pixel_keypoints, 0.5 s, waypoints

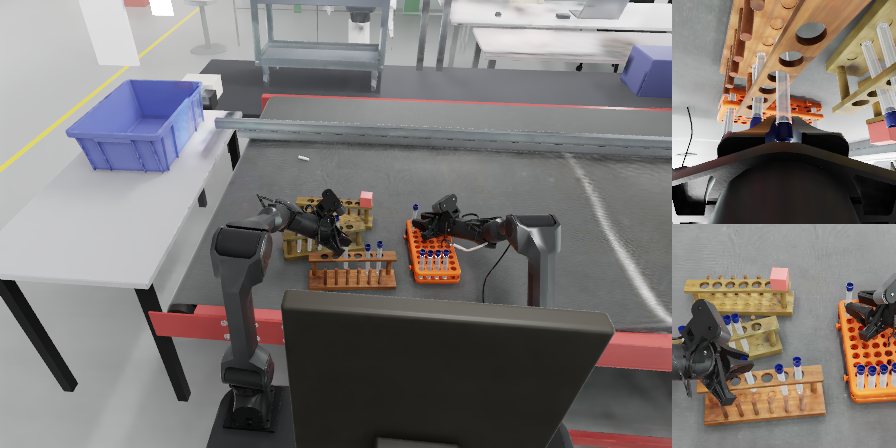R 256 -12 1388, -69 -18 71, -70 44 -57, 23. L 23 42 1211, 68 29 67, -43 -58 69, 14. Camera 927, 0 -78 -63

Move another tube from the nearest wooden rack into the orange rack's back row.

R631486422596470427586483421 L475462441508482443512490446
